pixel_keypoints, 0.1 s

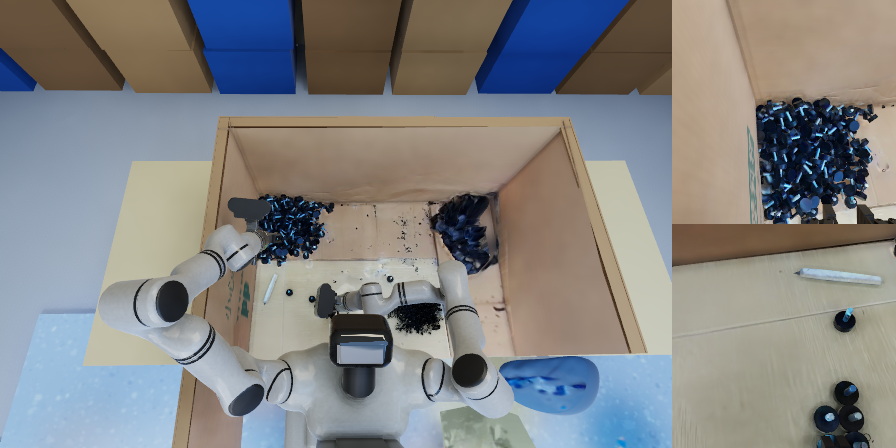R -38 289 1185, -42 29 86, 13 -92 37, 5. L -192 33 996, 3 -7 100, 99 10 -3, 23. Camera 1237, 2 -37 -93

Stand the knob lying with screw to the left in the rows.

R504618500489626502489620499 L432546547445546542435544542
